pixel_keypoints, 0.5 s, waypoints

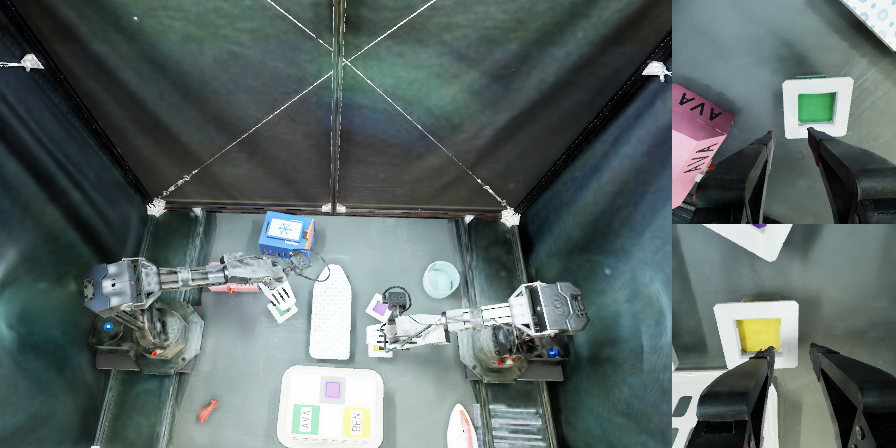R 152 333 1159, -1 40 91, 100 4 0, 25. L -172 204 1186, 0 41 91, 60 73 -33, 25. Camera 1255, 2 -43 -90

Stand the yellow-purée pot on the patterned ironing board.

R559671522548681520560681520 L434589500443614501437600499
